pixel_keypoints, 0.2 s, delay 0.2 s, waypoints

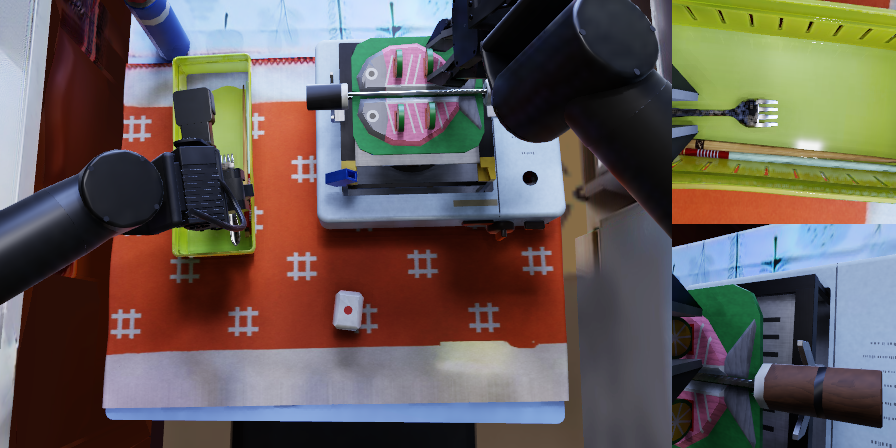R 128 -198 691, -31 8 95, 3 100 -7, 33. L -158 -35 851, 0 4 100, 99 -15 0, 19. Camera 843, -2 -19 -98

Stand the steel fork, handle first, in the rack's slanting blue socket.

R662197500604220501605295500 L377454501402464501388467501
